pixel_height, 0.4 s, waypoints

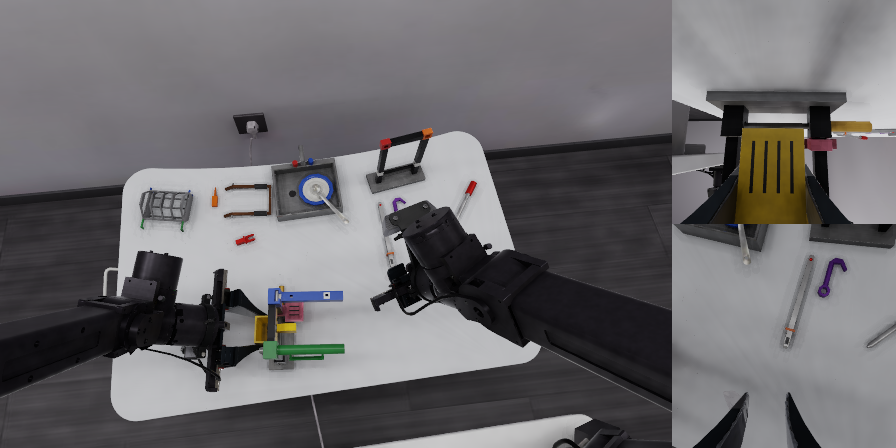R 110 641 175, -23 91 35, 90 7 43, 27. L -113 678 93, 77 64 2, -2 0 100, 40. Camera 743, 0 93 37, 100 0 0

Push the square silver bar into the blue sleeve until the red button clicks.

R407274072508532495499 L263331065500500500460
